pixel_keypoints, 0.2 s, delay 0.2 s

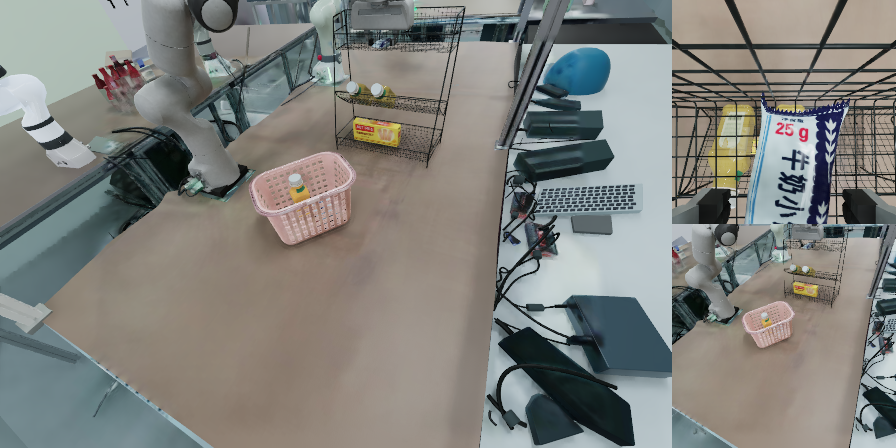R 150 -604 884, 13 66 74, 86 30 -41, 64. Camera 655, -12 -65 -75

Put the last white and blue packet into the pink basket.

R545160502535229499556230504
